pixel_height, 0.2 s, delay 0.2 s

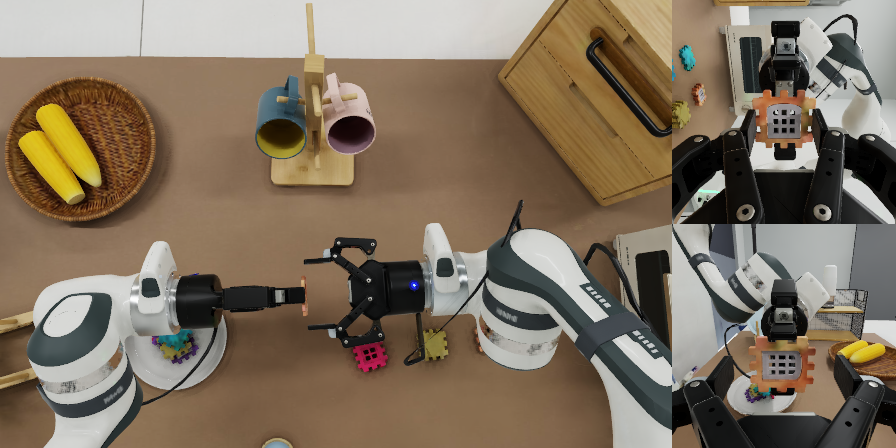R -38 665 0, -100 -1 -7, -7 0 100, 87. L -47 666 -2, 100 0 6, 0 -100 0, 51. Camera 911, 1 99 15, 100 -1 0

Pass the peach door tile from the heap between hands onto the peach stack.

R306294246500501499501 L299296245500500500490
